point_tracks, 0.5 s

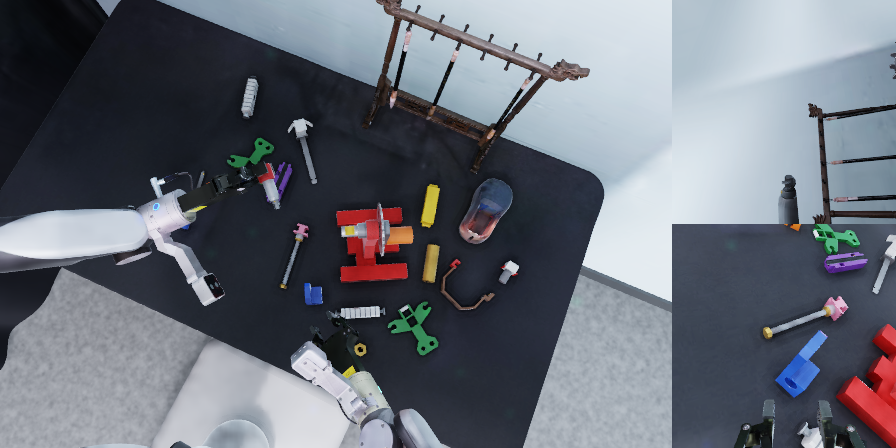R -21 190 922, -40 -55 74, 71 -69 -13, 34. L -113 -80 755, 90 -38 -20, 20 -4 98, 23. Camera 1029, 0 -24 -97
0: (351.9, 376.2, 0.833)
1: (314.5, 336.0, 0.926)
2: (335.2, 316.5, 0.918)
10: (194.4, 201.8, 0.779)
11: (266.1, 172.2, 0.776)
12: (256.3, 170.4, 0.734)

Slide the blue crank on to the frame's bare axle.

0: (318.7, 371.4, 0.840)
1: (296.4, 316.0, 0.924)
2: (325.6, 309.9, 0.924)
10: (194.3, 201.8, 0.779)
11: (263.6, 171.8, 0.765)
12: (259.0, 170.9, 0.745)
